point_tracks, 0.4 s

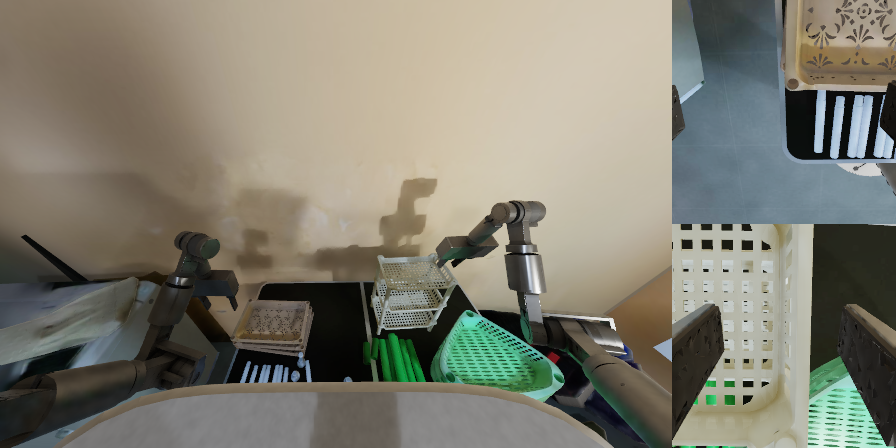R 449 162 761, -2 61 79, 100 -4 6, 52. L -434 311 714, -2 83 55, 100 2 0, 94. Base. Camera 947, 0 -83 -56
0: (463.5, 249.0, 0.666)
1: (438.4, 264.6, 0.759)
2: (455.6, 263.6, 0.763)
10: (210.7, 285.2, 0.647)
11: (236.6, 306.2, 0.714)
12: (206.6, 305.5, 0.713)
base: (0.000, 0.000, 0.000)

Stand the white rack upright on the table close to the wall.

0: (485.4, 274.0, 0.574)
1: (449.9, 279.6, 0.682)
2: (470.5, 278.2, 0.687)
10: (210.7, 285.2, 0.647)
11: (236.7, 306.2, 0.714)
12: (206.6, 305.5, 0.713)
